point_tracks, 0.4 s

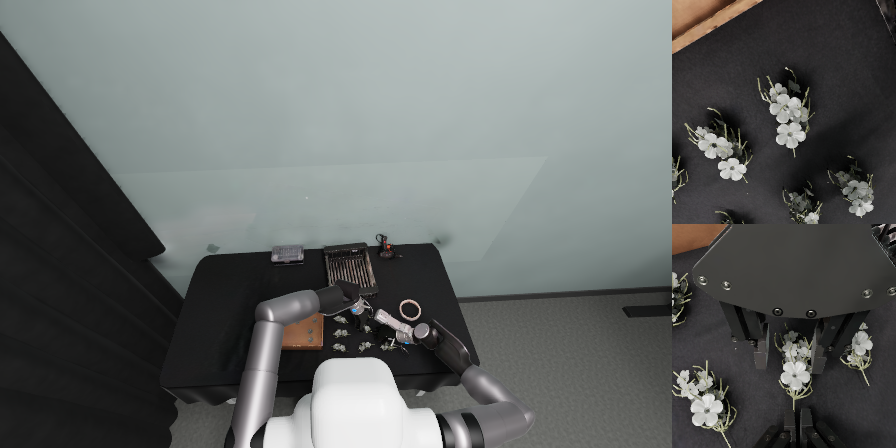R 161 464 1263, -66 20 73, 44 -69 58, 4. L 123 432 1244, 24 71 66, 44 -68 58, 30. Camera 1277, -1 -65 -76
0: (396.2, 334.3, 1.176)
1: (372.6, 334.7, 1.256)
2: (374.6, 329.7, 1.270)
10: (360.0, 311.6, 1.165)
11: (367.5, 321.1, 1.258)
12: (362.9, 331.6, 1.229)

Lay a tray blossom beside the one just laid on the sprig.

0: (396.2, 334.3, 1.176)
1: (372.7, 334.3, 1.257)
2: (374.4, 330.1, 1.269)
10: (351.4, 307.1, 1.149)
11: (359.7, 316.9, 1.243)
12: (354.9, 327.5, 1.213)
